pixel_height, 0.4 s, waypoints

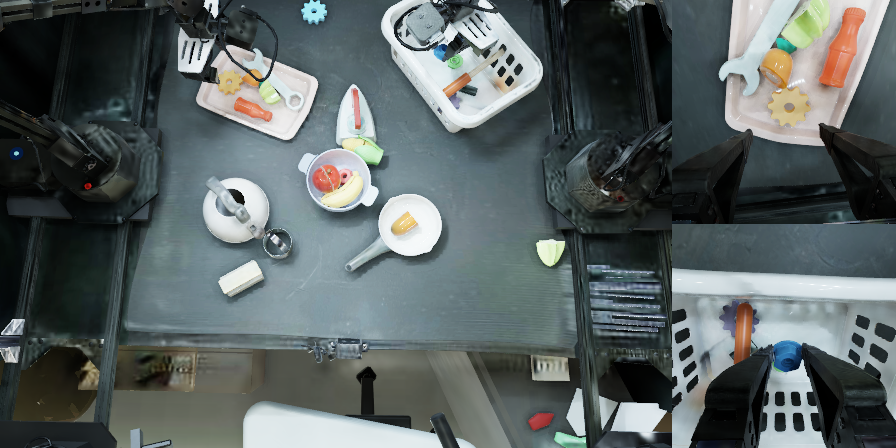R 197 764 505, -16 98 -9, -59 -2 81, 25. L -223 801 501, 18 98 1, -16 4 -99, 63. Camera 870, 0 97 22, 100 0 0

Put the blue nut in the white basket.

R436068027497501499485 L221073047497501502501
